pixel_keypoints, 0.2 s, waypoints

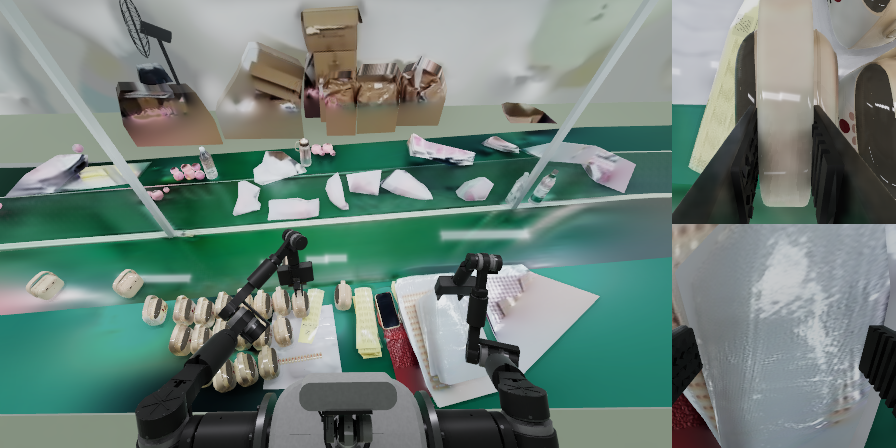R 470 304 1193, 4 63 78, 100 -1 -5, 80. L -160 301 1252, 9 90 42, -99 14 -9, 20. Camera 1266, -2 -64 -77

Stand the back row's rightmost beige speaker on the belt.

R616585497599606497618606498 L460565490461600491466599490
